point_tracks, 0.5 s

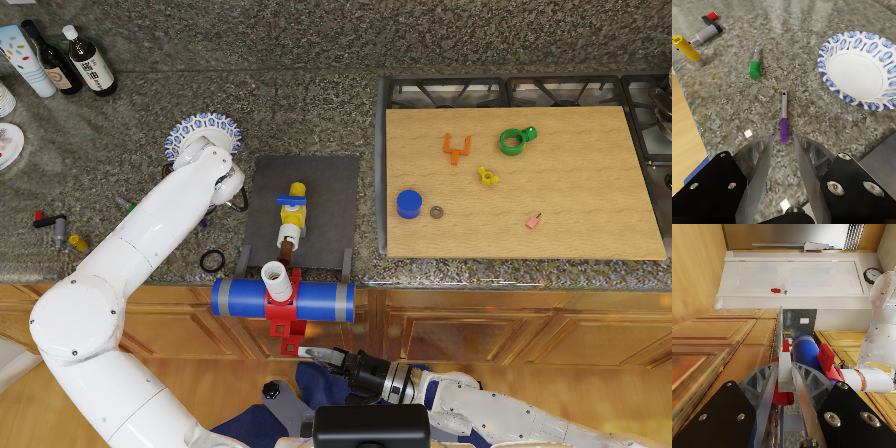R -49 259 1028, -94 -26 22, -7 -48 -87, 14. L -313 -31 1143, -35 18 92, 59 -72 36, 26. Camera 1031, -7 -48 -87
0: (368.8, 373.4, 1.002)
1: (312.5, 356.0, 1.043)
2: (310.7, 351.6, 1.013)
10: (200.7, 198.2, 1.033)
11: (202.2, 202.8, 1.151)
12: (187.9, 217.6, 1.135)

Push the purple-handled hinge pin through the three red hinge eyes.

0: (364.1, 363.5, 0.997)
1: (307.2, 345.1, 1.031)
2: (306.1, 342.4, 1.014)
10: (200.5, 198.4, 1.033)
11: (202.0, 203.0, 1.152)
12: (187.6, 217.7, 1.135)
